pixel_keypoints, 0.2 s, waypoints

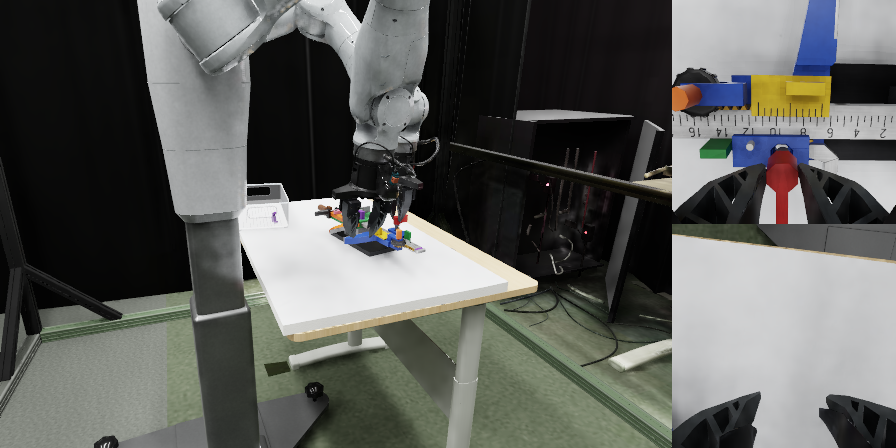R 51 13 874, -10 90 43, -88 12 -46, 40. L 150 -21 1056, 0 94 35, -53 -30 79, 17. Camera 422, 0 -95 -32

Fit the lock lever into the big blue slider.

R533426500538507502511512498 L563418501558488495564492508
